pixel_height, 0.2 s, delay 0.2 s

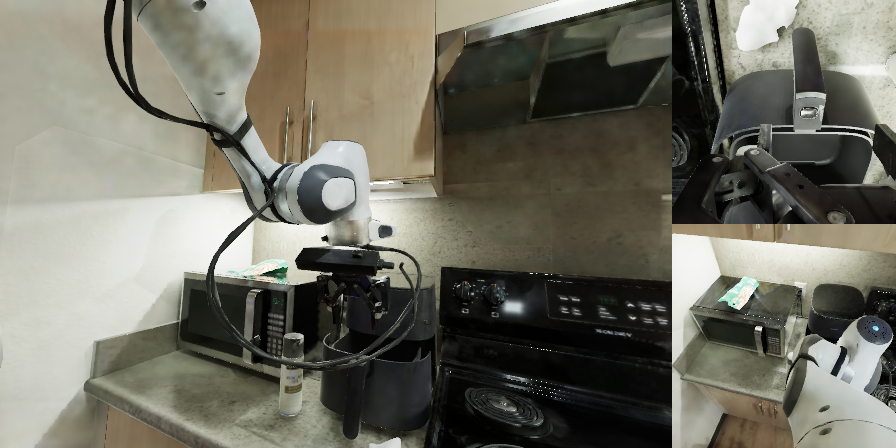R 45 151 550, 12 95 28, -92 0 39, 76. Camera 391, 0 -8 100, 100 -4 0

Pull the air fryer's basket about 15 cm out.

R355324241500501500499
